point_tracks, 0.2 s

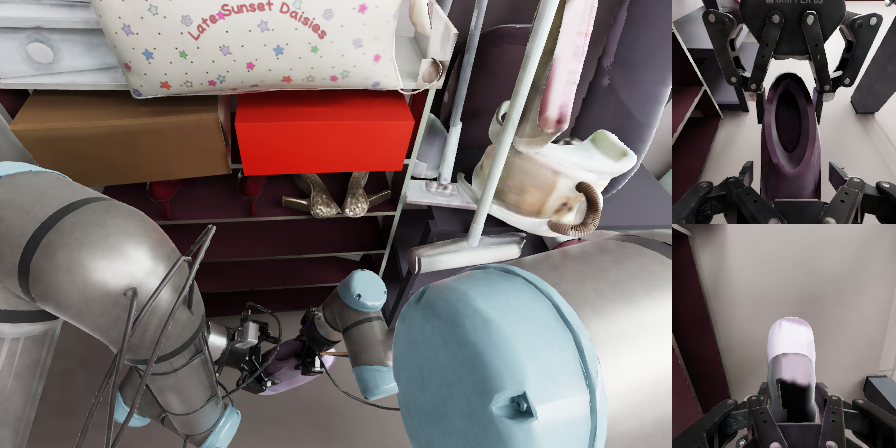R -81 291 802, -42 59 69, 7 77 -63, 58. L -134 320 825, 62 46 64, 8 77 -63, 88. Camera 1134, 6 -63 -77
0: (321.1, 332.6, 0.719)
1: (300.2, 336.3, 0.826)
2: (300.4, 370.9, 0.777)
10: (237.2, 349.6, 0.748)
11: (277.8, 386.2, 0.791)
12: (278.9, 339.0, 0.859)

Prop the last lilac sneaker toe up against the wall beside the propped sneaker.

0: (321.1, 332.6, 0.720)
1: (300.2, 344.7, 0.814)
2: (300.4, 361.7, 0.790)
10: (244.5, 351.8, 0.761)
11: (284.1, 387.5, 0.804)
12: (284.6, 341.0, 0.872)
